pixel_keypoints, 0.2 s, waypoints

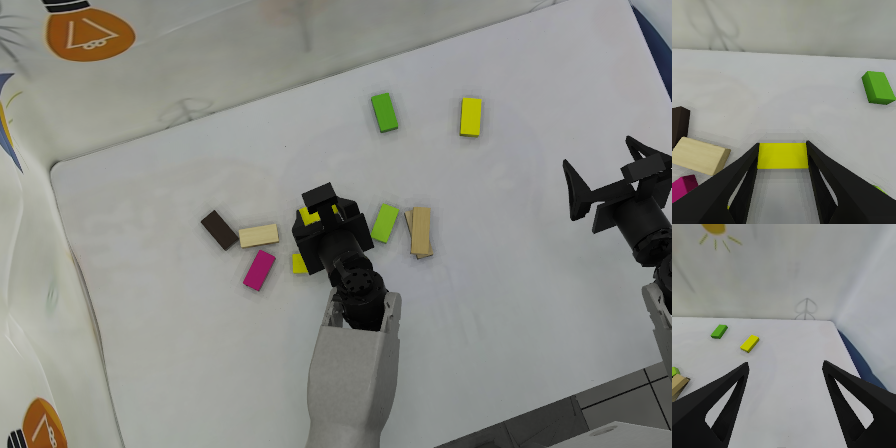R 357 -91 1138, -32 -79 52, 94 -35 5, 89. L -27 -22 1254, -31 -59 75, 92 -39 7, 54. Camera 1251, 0 -18 -98

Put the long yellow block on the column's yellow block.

R806504500727419500796380500 L507552496492471495471484497
